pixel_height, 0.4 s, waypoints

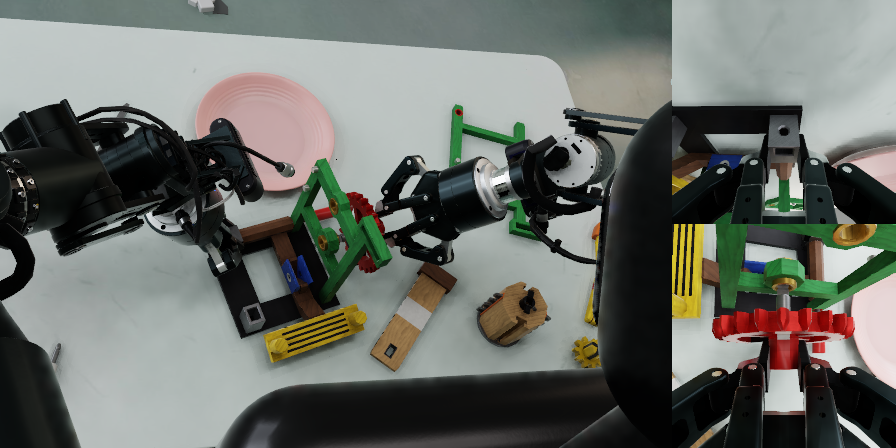R 261 765 419, -56 83 3, -38 -29 88, 23. L 90 826 412, 46 86 21, -41 -1 91, 25. Camera 857, 23 85 47, 96 -27 0

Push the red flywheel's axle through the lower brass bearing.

R372230092500500500483 L229238031499499500484
